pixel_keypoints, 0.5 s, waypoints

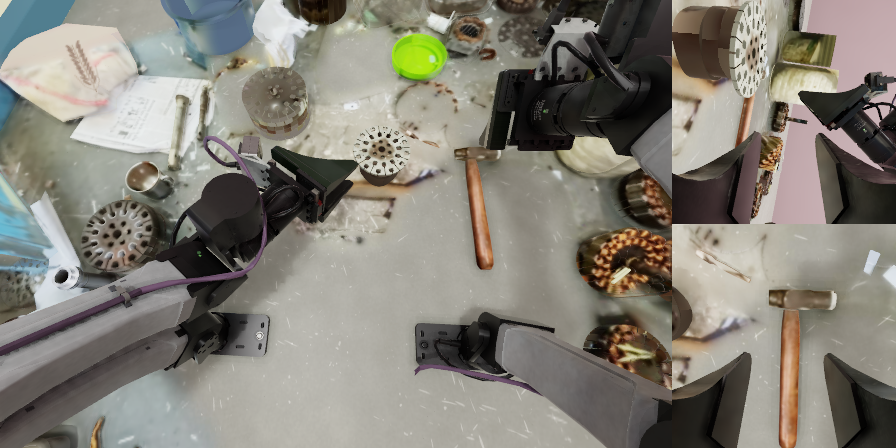R 272 -141 463, 0 -33 94, 100 0 0, 59. L 13 -76 447, 62 -66 42, 11 -46 -88, 45. Camera 546, -4 -30 -95

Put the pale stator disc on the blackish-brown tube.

R727384472646383488700382479 L457498485512399488506442497
